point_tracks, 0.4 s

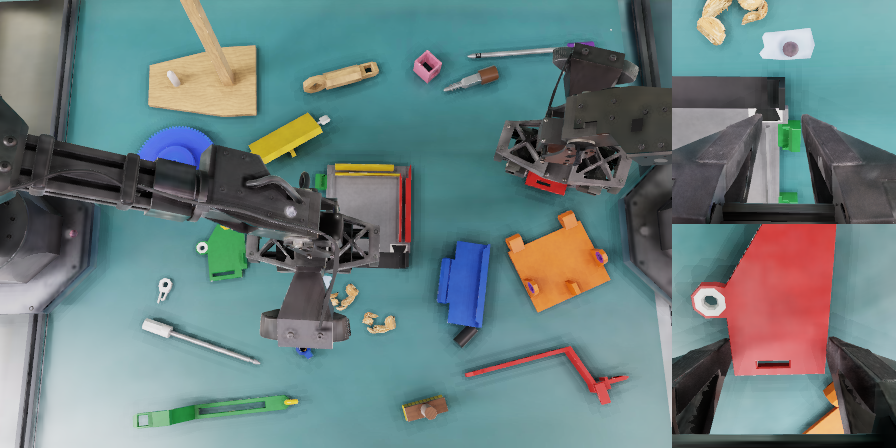R 289 -67 784, 19 15 97, 92 30 -23, 53. L -22 41 751, 3 22 97, -100 -2 4, 20. Camera 792, -5 -22 -97
0: (567.0, 150.2, 0.667)
1: (522.9, 166.5, 0.792)
2: (577.2, 181.9, 0.775)
10: (312.4, 236.7, 0.634)
11: (303.8, 255.0, 0.752)
12: (334.8, 255.8, 0.750)

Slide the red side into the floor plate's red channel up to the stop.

0: (571.0, 142.4, 0.646)
1: (537.9, 164.9, 0.766)
2: (562.3, 171.7, 0.760)
10: (312.4, 236.4, 0.634)
11: (303.8, 254.8, 0.752)
12: (334.6, 255.6, 0.750)
